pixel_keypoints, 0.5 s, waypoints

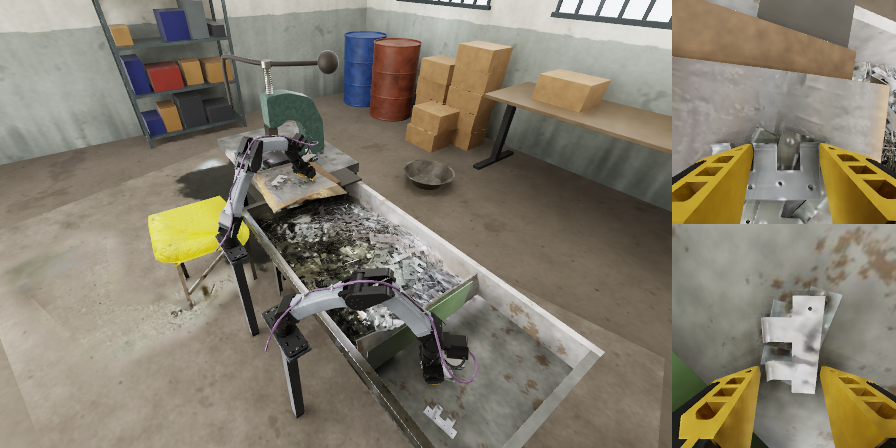R 318 482 1081, 19 70 69, 0 70 -71, 57. L -143 -246 1679, 42 56 72, 71 30 -64, 60. Camera 1067, 0 -78 -62

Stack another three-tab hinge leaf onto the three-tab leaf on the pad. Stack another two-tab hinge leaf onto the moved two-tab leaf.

R595692500592701496597730504 L461404499477431502469427496
